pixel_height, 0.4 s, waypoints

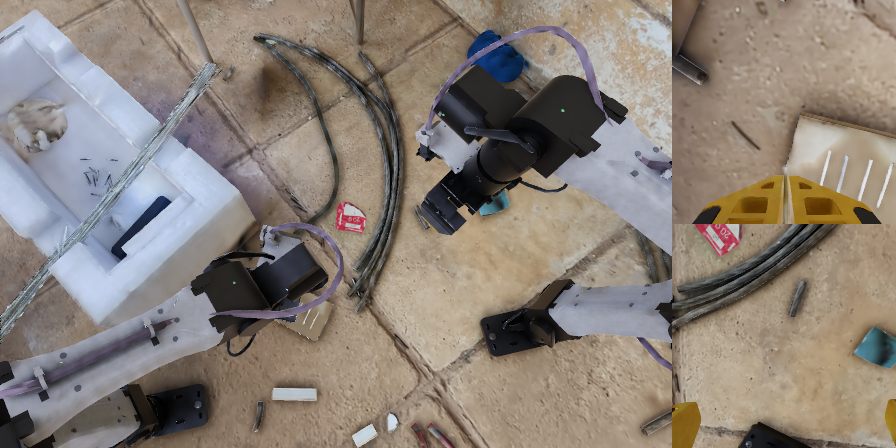R 171 585 255, -11 99 11, 71 0 70, 94. L -126 704 136, -3 95 31, 97 10 -22, 1. Camera 796, -3 94 34, 100 3 0

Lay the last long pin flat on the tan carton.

R459194211500500499499 L285296058498522503499
